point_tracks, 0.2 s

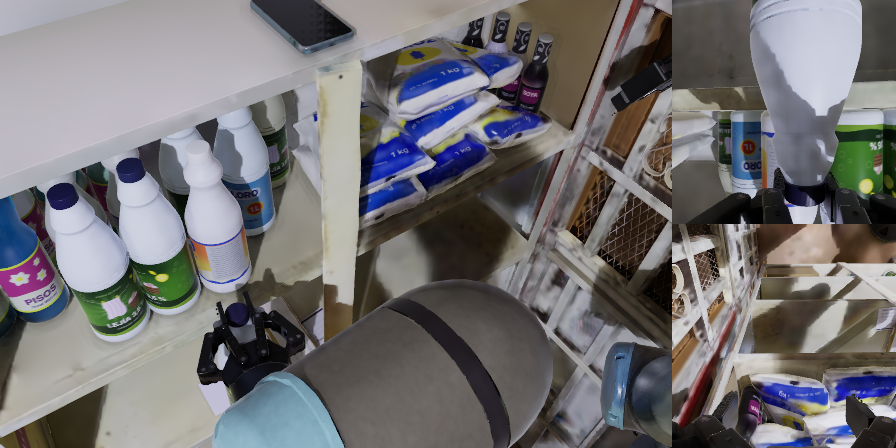R 423 -181 830, -25 29 92, -85 39 -35, 87. L -132 110 773, -39 -65 66, -92 28 -26, 32. Camera 712, 0 -67 -74
0: (708.2, 46.6, 0.719)
1: (662.0, 83.2, 0.848)
2: (610.9, 107.3, 0.811)
10: (262.8, 384.1, 0.695)
11: (215.5, 314.8, 0.766)
12: (253.9, 302.0, 0.780)

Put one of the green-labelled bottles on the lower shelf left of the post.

10: (261.1, 391.8, 0.705)
11: (224.4, 320.0, 0.780)
12: (239.0, 314.8, 0.786)
